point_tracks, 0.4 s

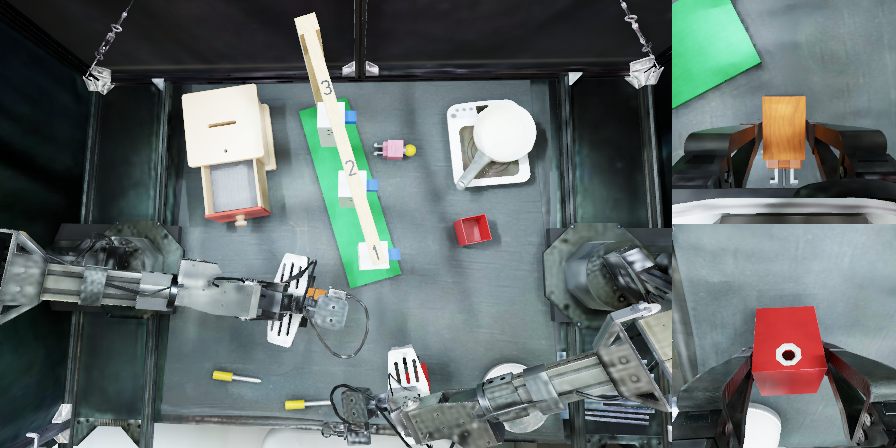R 136 292 759, 7 11 99, -15 -98 12, 49. L -51 140 762, 37 17 91, -19 98 -10, 35. Camera 851, -5 -11 -99
0: (415.9, 398.6, 0.640)
1: (411.3, 397.3, 0.754)
2: (404.9, 359.6, 0.763)
10: (277.6, 297.3, 0.653)
11: (306.5, 312.0, 0.760)
12: (312.2, 283.0, 0.765)

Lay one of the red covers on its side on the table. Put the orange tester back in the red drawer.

0: (419.5, 395.9, 0.634)
1: (403.4, 393.5, 0.749)
2: (397.2, 361.6, 0.756)
10: (255.7, 271.1, 0.636)
11: (290.2, 285.2, 0.743)
12: (292.9, 261.4, 0.748)
